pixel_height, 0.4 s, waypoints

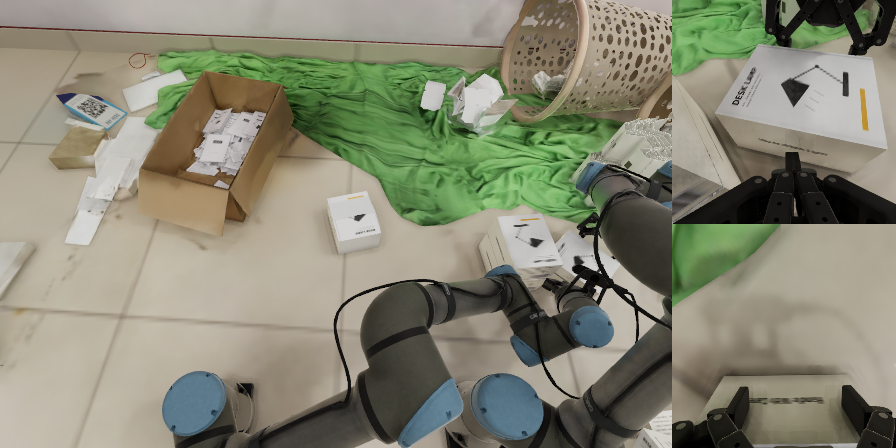R 733 1003 524, -15 98 -15, 69 0 -72, 88. L 617 996 418, 37 71 60, 85 0 -52, 0. Camera 1048, 0 85 53, 100 0 0

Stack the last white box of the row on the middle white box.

R591253046500500500499 L564285052500500500499
